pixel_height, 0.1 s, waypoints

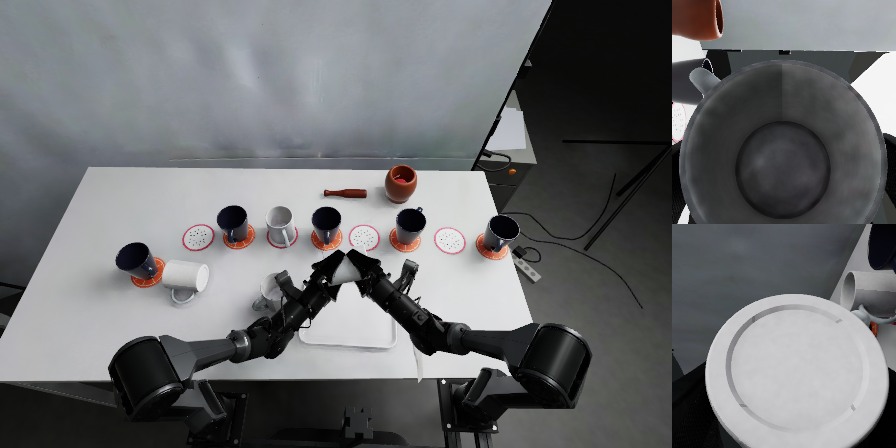R 45 732 371, -67 2 74, 6 100 2, 79. L 10 731 363, 61 -6 79, -6 -100 -3, 99. Camera 952, 0 84 55, 100 0 0

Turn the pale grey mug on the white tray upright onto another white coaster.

R354264219500499499459 L338267220500501499458
